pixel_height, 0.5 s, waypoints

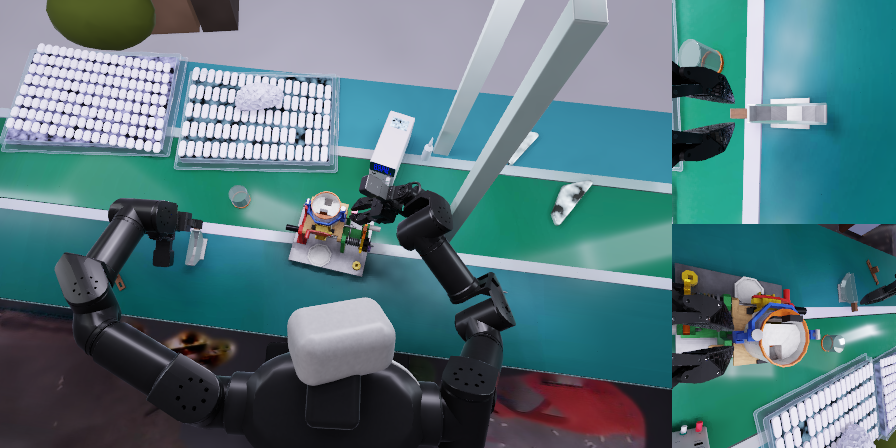R 49 1208 466, -59 79 17, 25 -2 97, 18. L -457 1296 462, 3 96 27, -100 0 10, 24. Camera 1389, 0 94 34, 100 0 0

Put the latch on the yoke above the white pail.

R354213185501500499501 L171223123505485502501
